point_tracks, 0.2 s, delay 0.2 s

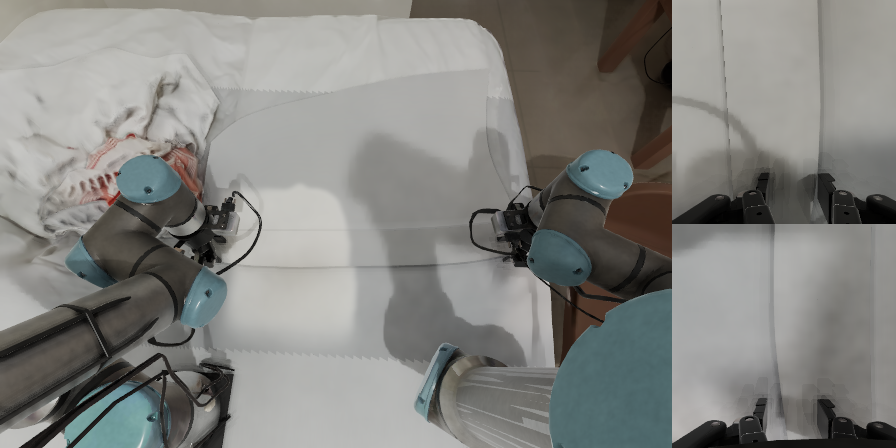R 381 55 767, 2 41 91, -7 -91 41, 44. L -268 58 778, 2 41 91, -8 91 -41, 43. Camera 757, -2 -41 -91
0: (533.8, 227.0, 0.657)
1: (510.6, 262.2, 0.754)
2: (502.8, 235.2, 0.780)
10: (197.2, 228.8, 0.669)
11: (214.7, 263.2, 0.765)
12: (220.7, 236.8, 0.791)

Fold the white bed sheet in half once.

0: (532.5, 227.8, 0.662)
1: (509.6, 262.7, 0.759)
2: (501.9, 235.9, 0.785)
10: (198.3, 230.6, 0.674)
11: (215.4, 264.8, 0.770)
12: (221.5, 238.4, 0.796)
